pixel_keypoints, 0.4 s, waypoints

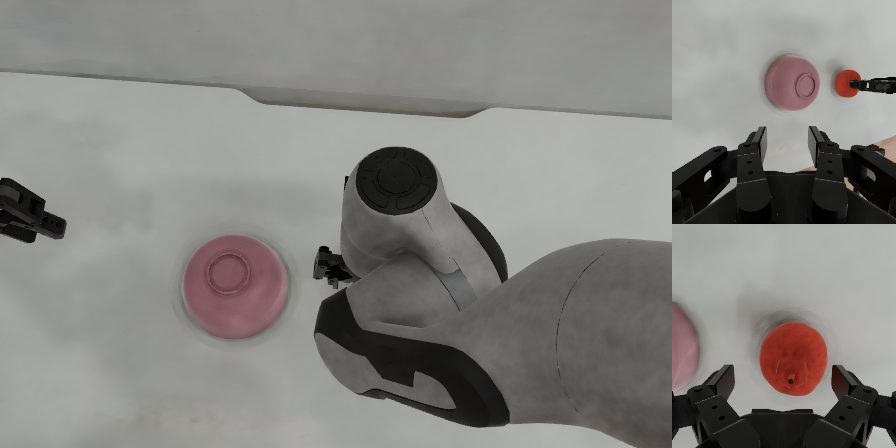R 46 77 891, -1 35 94, 100 9 -2, 85. L -313 3 717, 50 33 80, 86 -10 -49, 38. Camera 951, 0 -34 -94

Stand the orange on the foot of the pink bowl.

R552554494504589496589599494 L113440500221501499182509502
